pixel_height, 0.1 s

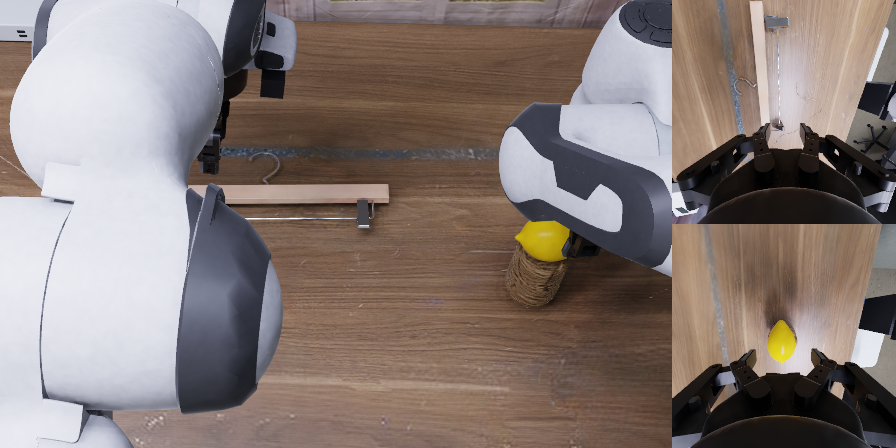R 269 842 462, 0 100 -1, 2 -1 -100, 85. L -153 845 562, -14 97 -19, 1 -19 -98, 47. Camera 1036, 0 88 47, 100 0 0

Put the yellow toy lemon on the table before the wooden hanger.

R561220179501501500500 L182147212506501499501
